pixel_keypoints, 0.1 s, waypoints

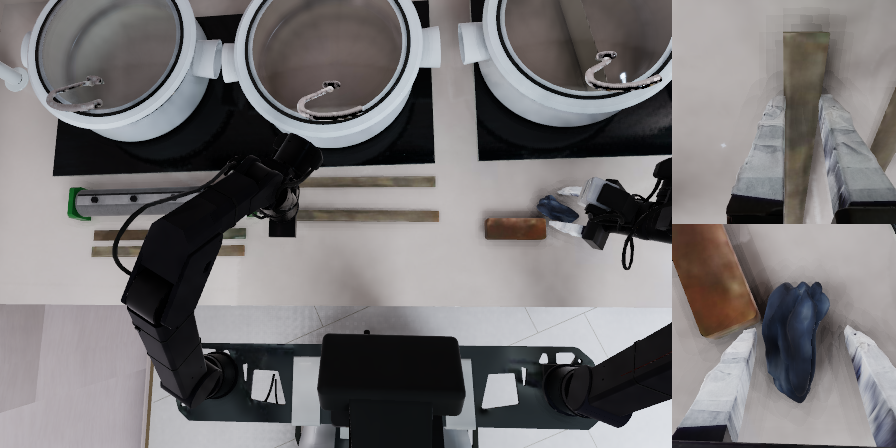R 402 -29 799, -56 -19 81, 43 -90 9, 59. L -86 -18 858, 7 15 99, 2 -99 15, 21. Camera 851, -11 -15 -98

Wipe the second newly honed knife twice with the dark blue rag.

R794495504719485507723470501 L447462455457474460456490463
